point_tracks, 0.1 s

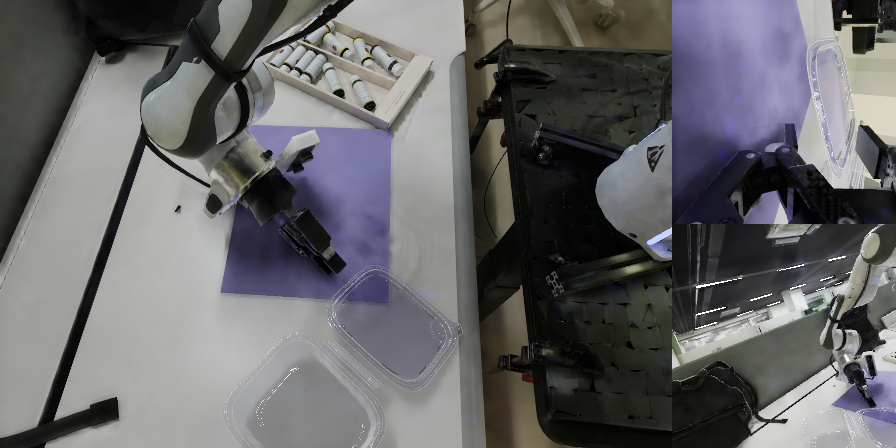R -5 63 672, 67 74 8, 26 -13 -96, 50. Camera 668, -1 -45 -90
0: (278.0, 206.4, 0.662)
1: (326.9, 266.9, 0.705)
2: (338.7, 264.9, 0.639)

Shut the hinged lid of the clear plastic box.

0: (286.0, 209.1, 0.657)
1: (333.6, 271.2, 0.699)
2: (347.2, 268.3, 0.633)
